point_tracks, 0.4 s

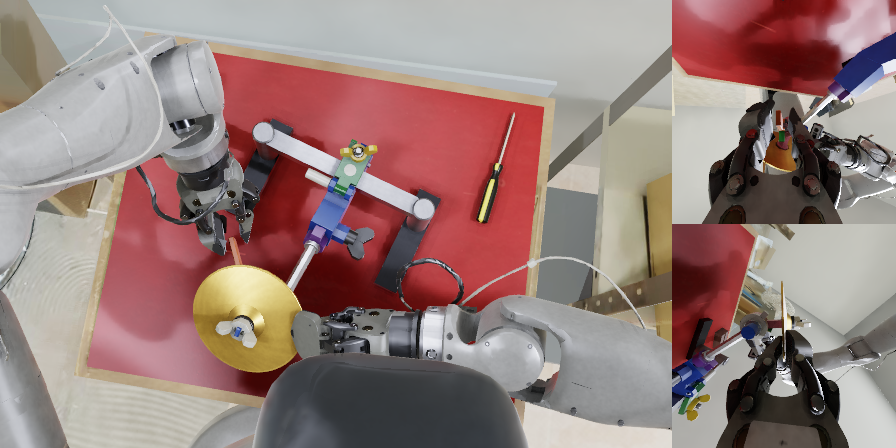R -44 127 1039, -97 -2 24, -23 34 -91, 4. L -127 14 1112, 18 64 74, 97 -26 -2, 17. Camera 1255, 0 -17 -99
0: (399.6, 337.0, 1.011)
1: (301.0, 327.6, 1.050)
2: (295.6, 336.8, 1.028)
10: (206.7, 168.9, 1.023)
11: (249.0, 231.2, 1.112)
12: (220.4, 238.7, 1.113)

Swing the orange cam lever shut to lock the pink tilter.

0: (399.8, 337.2, 1.010)
1: (300.7, 328.6, 1.047)
2: (296.2, 336.2, 1.029)
10: (246.4, 166.3, 1.021)
11: (269.6, 235.3, 1.109)
12: (240.8, 233.6, 1.112)
